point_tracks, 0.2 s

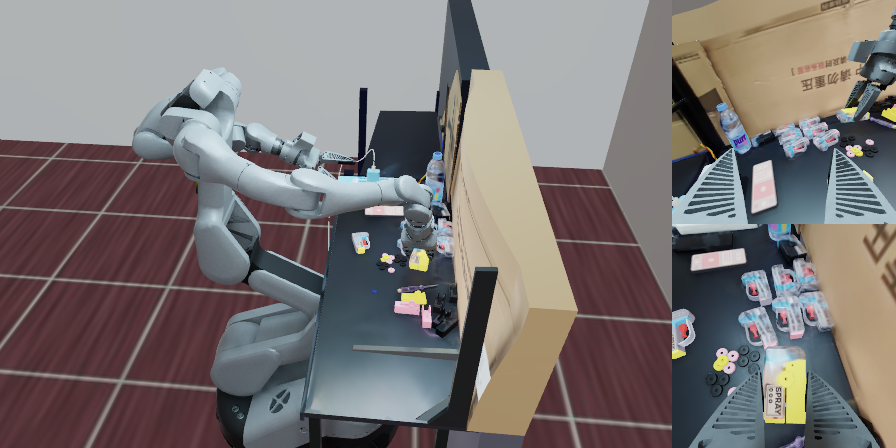R 260 98 1933, 13 47 88, 97 14 -22, 58. L 42 -161 2079, 92 37 11, -22 74 -63, 119. Camera 1239, 0 -83 -56
0: (419.6, 238.2, 1.828)
1: (407.5, 253.6, 1.941)
2: (432.7, 257.5, 1.924)
10: (315.2, 162.1, 2.065)
11: (344.3, 190.5, 2.035)
12: (352.8, 161.5, 2.123)

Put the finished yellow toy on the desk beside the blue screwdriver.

0: (418.7, 238.7, 1.831)
1: (416.0, 255.3, 1.940)
2: (427.7, 258.4, 1.927)
